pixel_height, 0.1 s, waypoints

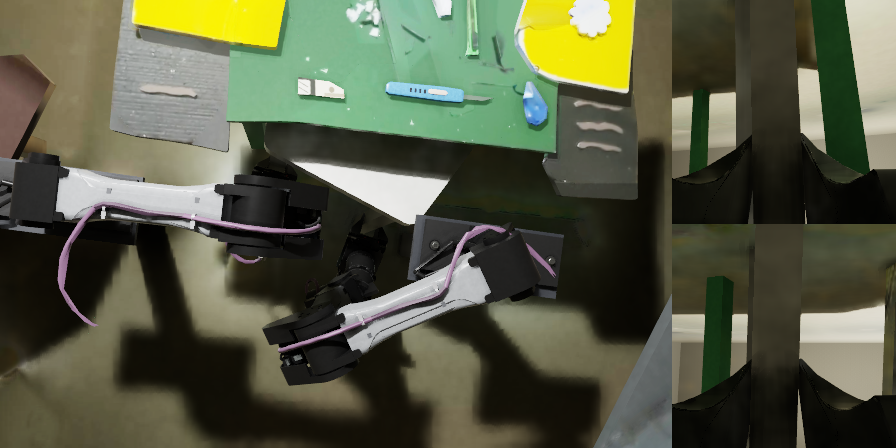R 186 1225 6, 20 80 56, -95 2 30, 31. L -4 1155 120, 9 89 45, -96 -5 28, 30. Camera 1374, 9 100 0, 100 -9 0

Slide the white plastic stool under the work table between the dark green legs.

R374218147509499499469 L281162222511498494470
